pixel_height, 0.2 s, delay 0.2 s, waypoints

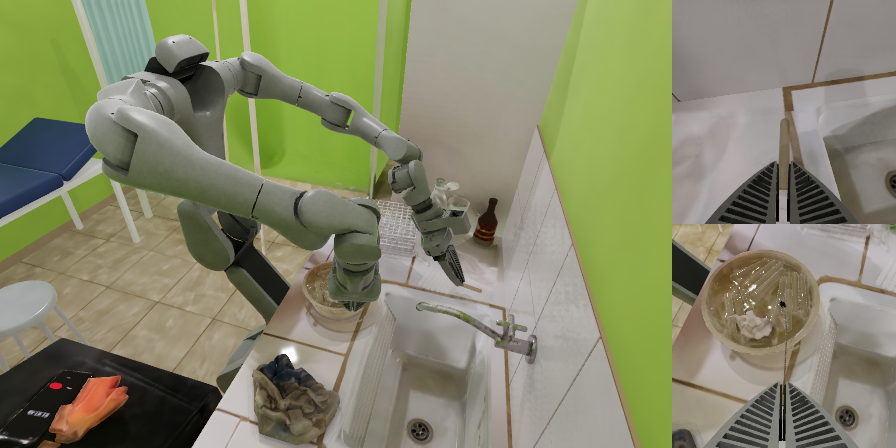R 38 633 600, 1 91 40, 100 1 -5, 2. L 347 731 789, 48 84 -26, -48 0 -88, 9. Camera 777, 0 56 83, 100 0 0

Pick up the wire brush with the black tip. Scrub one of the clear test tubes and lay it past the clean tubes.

R353306143500500500498 L459283036500500500491
